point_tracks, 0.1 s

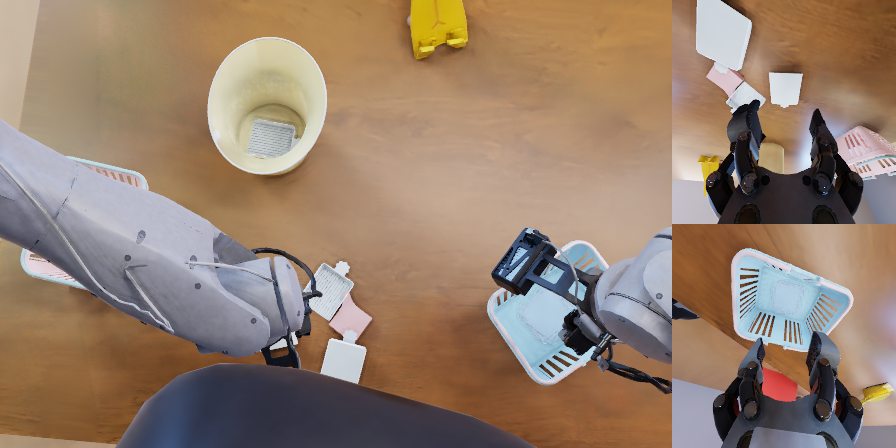R 289 107 925, 0 19 98, 61 -78 15, 61. L -85 118 980, 1 18 98, -97 24 -3, 64. Camera 1055, 0 -18 -98
0: (618.5, 306.3, 0.807)
1: (562.9, 342.6, 0.919)
2: (601.3, 287.6, 0.931)
10: (256.8, 312.3, 0.862)
11: (234.5, 327.0, 0.979)
12: (300.3, 310.5, 0.981)

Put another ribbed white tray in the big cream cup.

0: (618.4, 306.3, 0.807)
1: (562.8, 342.6, 0.919)
2: (601.3, 287.5, 0.931)
10: (260.1, 316.4, 0.866)
11: (237.4, 330.1, 0.983)
12: (303.2, 315.3, 0.986)
